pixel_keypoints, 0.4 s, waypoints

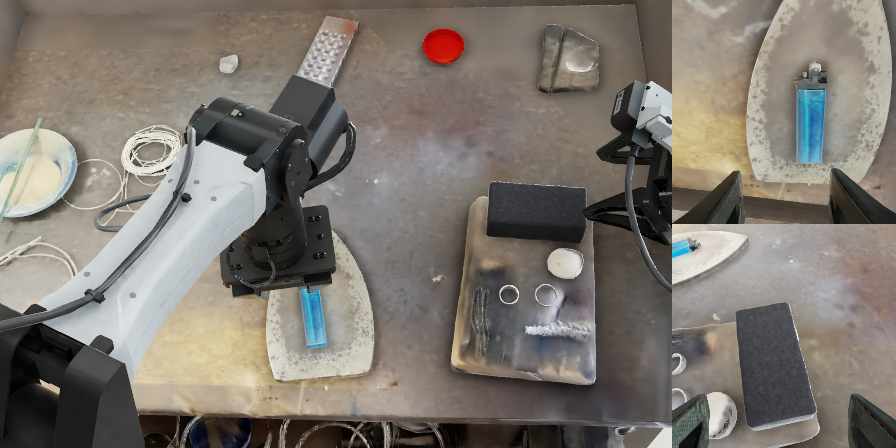R 262 -40 871, -73 10 68, 32 -83 46, 69. L -50 59 880, 5 48 88, 99 -14 2, 44. Camera 882, -8 -48 -87

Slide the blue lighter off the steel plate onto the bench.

R868402519747487511757381509 L451497512494579509435592510
